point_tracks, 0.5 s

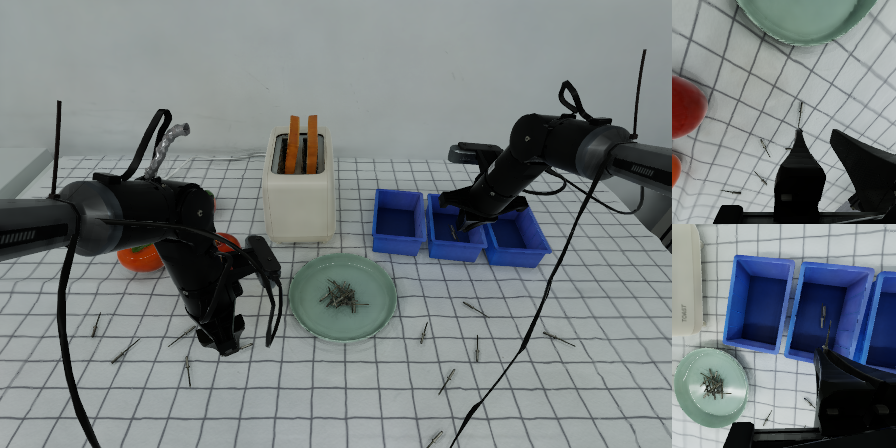R 228 -2 642, -16 49 86, 99 4 16, 2. L -152 153 496, 4 77 64, 48 54 -69, 38. Camera 513, 2 -74 -67
0: (500.1, 183.7, 0.539)
1: (457.4, 222.4, 0.641)
2: (469.0, 222.9, 0.644)
10: (201.9, 275.7, 0.419)
11: (231.9, 351.0, 0.476)
12: (220.5, 319.1, 0.516)

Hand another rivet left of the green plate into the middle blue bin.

0: (488.2, 188.7, 0.589)
1: (457.3, 223.2, 0.694)
2: (467.4, 222.7, 0.695)
10: (204.9, 282.2, 0.433)
11: (226.9, 354.5, 0.491)
12: (218.3, 321.2, 0.531)
